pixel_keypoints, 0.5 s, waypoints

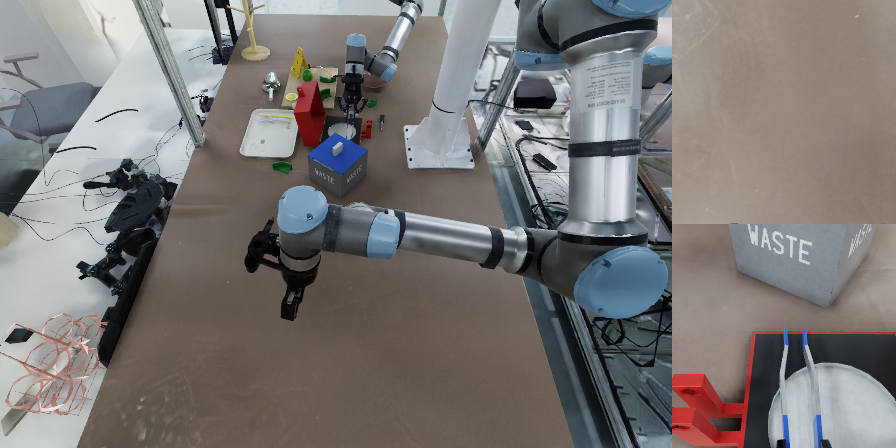R 62 -446 1499, -7 96 27, -99 -9 7, 26. L -85 165 781, -11 62 78, 24 -74 62, 87. Camera 1005, 0 -58 -81

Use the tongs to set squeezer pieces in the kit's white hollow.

R517291485519337485510336485 L464569500469578503454645497
